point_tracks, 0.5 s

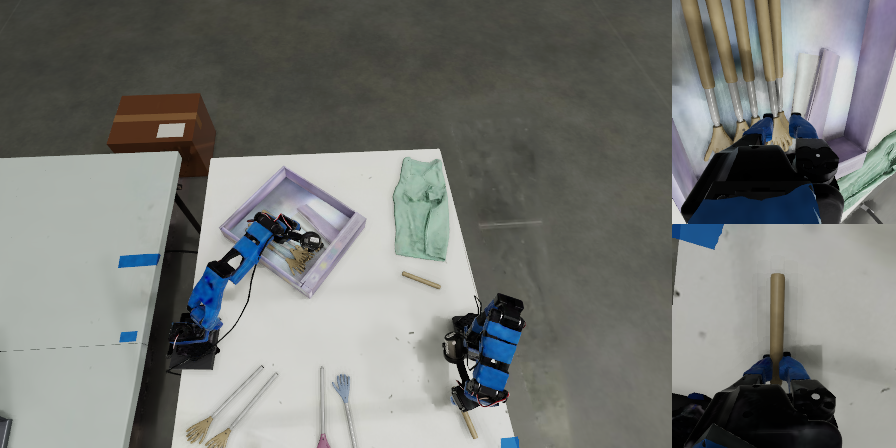R 271 394 787, -4 52 85, -94 27 -21, 12. L -113 19 945, 24 16 96, 56 -83 0, 22. Camera 911, 1 -47 -88
0: (476.8, 393.1, 0.685)
1: (462.4, 396.0, 0.790)
2: (450.2, 401.4, 0.784)
10: (276.2, 224.1, 0.831)
11: (298.5, 224.6, 0.945)
12: (289.8, 237.6, 0.946)

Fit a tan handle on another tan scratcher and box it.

0: (430.2, 370.4, 0.663)
1: (421.4, 377.3, 0.768)
2: (412.8, 373.1, 0.772)
10: (299.3, 263.5, 0.764)
11: (324.5, 267.3, 0.872)
12: (311.4, 278.1, 0.874)
